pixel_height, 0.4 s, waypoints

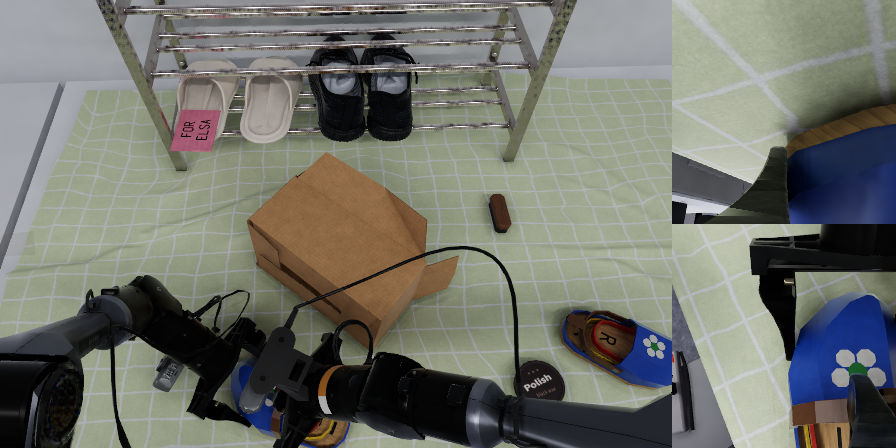R -72 670 178, -55 80 22, 38 1 92, 18. L -116 755 198, 58 77 -26, 40 1 92, 82. Camera 777, 0 84 54, 100 0 0

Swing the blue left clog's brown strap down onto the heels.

R333418076490500478495 L254389023501501501462
